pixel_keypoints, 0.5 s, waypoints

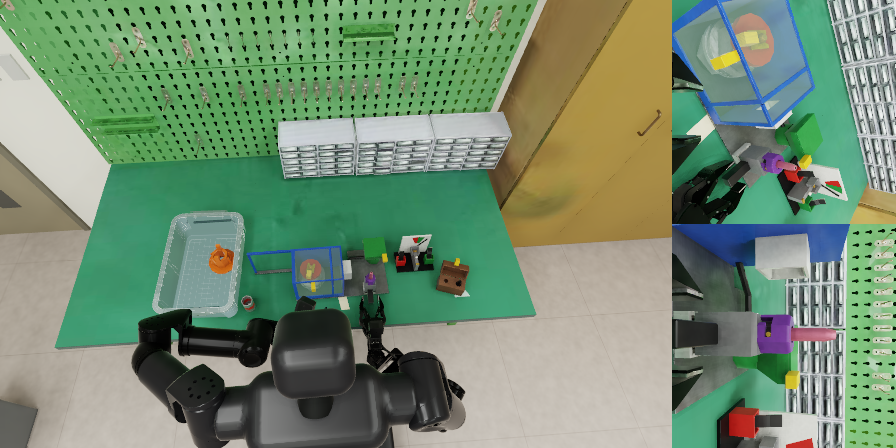R 130 285 1456, -3 -80 60, 100 -4 1, 51. L -56 277 1252, 36 -32 88, 90 36 -23, 33. Camera 1425, -1 -53 -85

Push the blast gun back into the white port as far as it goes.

R537656502531611502538611502 L467658500491633499475621501
